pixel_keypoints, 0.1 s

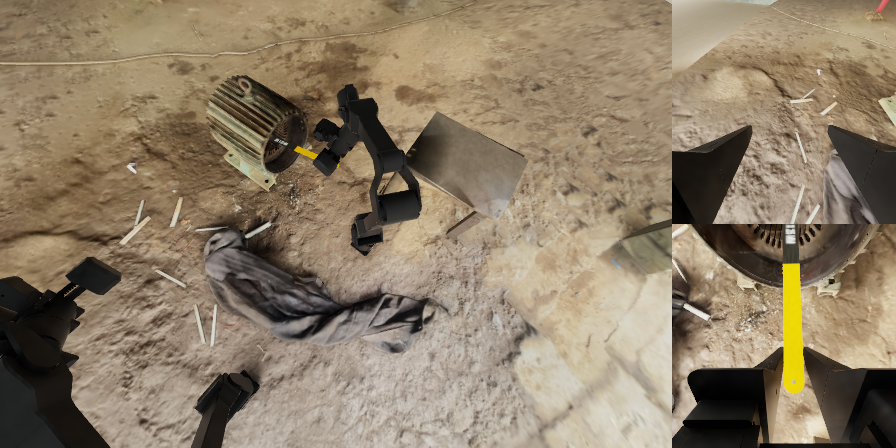R -27 -206 759, -45 21 87, 49 -75 44, 18. L -510 127 447, -62 -22 76, 64 -70 32, 86. Camera 769, 3 -37 -93

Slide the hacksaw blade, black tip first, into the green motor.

R496383514477409519481404508 L212652500259568500203635500
